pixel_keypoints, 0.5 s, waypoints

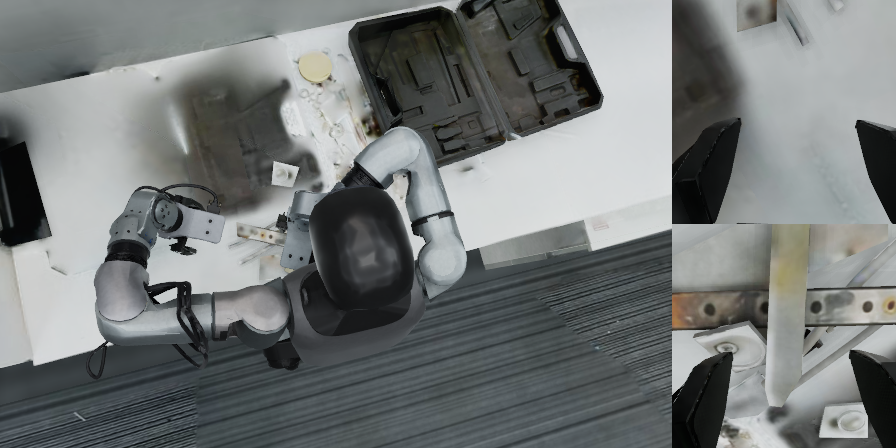R -69 16 954, -14 25 96, -96 -27 -7, 64. L -266 17 930, 18 24 95, -21 96 -21, 66. Camera 1023, 14 -17 -97

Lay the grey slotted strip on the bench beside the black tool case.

R472497499486528499448513499 L331489500357543501369484499
